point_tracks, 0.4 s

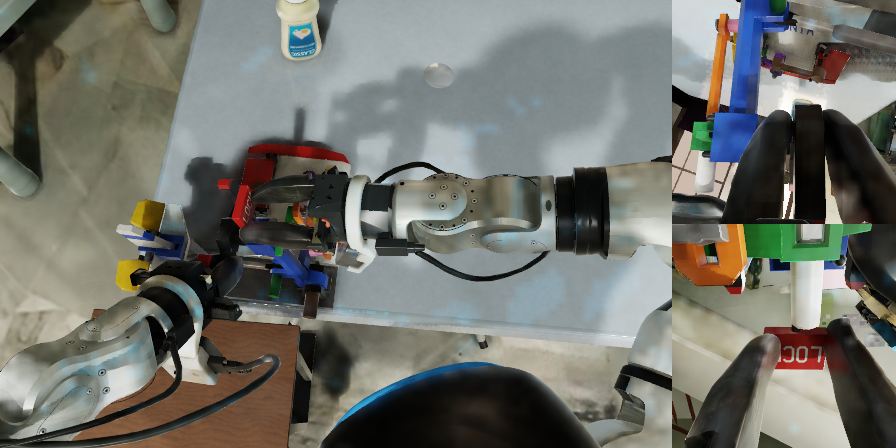R -74 -15 475, -96 -3 28, -15 89 -43, 33. L -113 38 534, 29 -36 89, -95 -4 30, 12. Camera 661, 0 -35 -94
0: (384.3, 211.1, 0.442)
1: (260.9, 182.9, 0.487)
2: (248.2, 234.2, 0.464)
10: (155.5, 322.9, 0.427)
11: (212.2, 260.5, 0.539)
12: (239.9, 262.3, 0.529)

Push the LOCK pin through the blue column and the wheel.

0: (382.3, 211.4, 0.443)
1: (255.2, 201.3, 0.481)
2: (251.1, 220.9, 0.472)
10: (155.4, 322.9, 0.427)
11: (217.3, 260.8, 0.537)
12: (234.6, 262.0, 0.531)
